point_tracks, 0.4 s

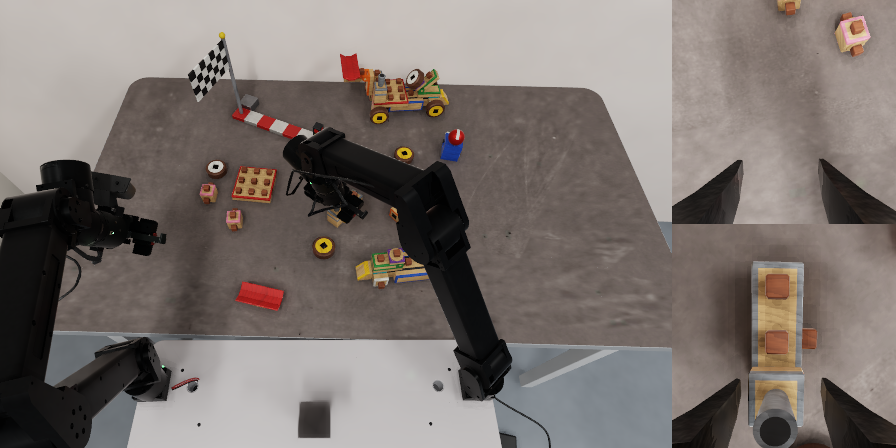R 4 -35 940, 17 34 93, 76 55 -34, 47. L -362 23 757, 8 11 99, 98 18 -10, 44. Camera 836, 1 -52 -86
0: (328.0, 186.9, 0.828)
1: (326.8, 201.1, 0.951)
2: (349.2, 216.7, 0.928)
10: (98.0, 230.0, 0.638)
11: (156.7, 239.6, 0.754)
12: (124.7, 233.3, 0.760)

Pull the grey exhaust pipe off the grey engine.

0: (328.0, 187.0, 0.830)
1: (334.5, 206.5, 0.945)
2: (341.2, 211.2, 0.938)
10: (98.1, 230.0, 0.638)
11: (156.8, 239.6, 0.754)
12: (124.7, 233.3, 0.760)
